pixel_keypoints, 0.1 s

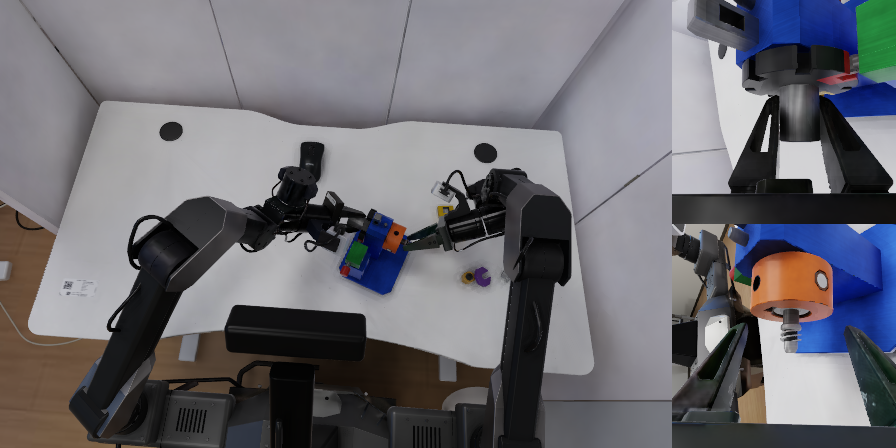R 158 37 909, -91 28 31, 25 -23 94, 73. L 45 -5 924, 86 6 51, -31 85 43, 26. Camera 947, 1 -38 -93

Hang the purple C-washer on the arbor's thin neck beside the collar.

R638498483579543496585515497 L471491500519506497524487503
